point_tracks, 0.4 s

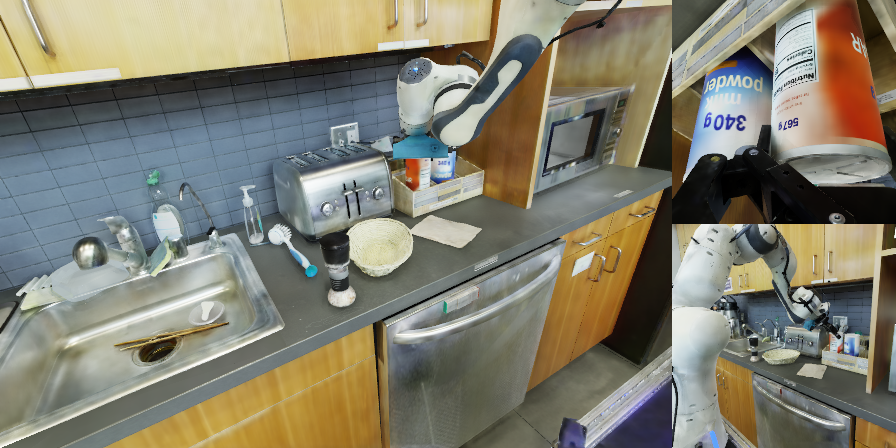R 253 -201 999, 25 37 90, -96 -2 27, 76. Camera 450, -10 -89 -44
0: (417.3, 134.5, 0.892)
1: (434.4, 158.0, 0.986)
2: (402.4, 159.0, 1.012)

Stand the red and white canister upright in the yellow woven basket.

0: (418.0, 115.9, 0.870)
1: (428.4, 142.0, 0.970)
2: (409.4, 142.8, 0.986)
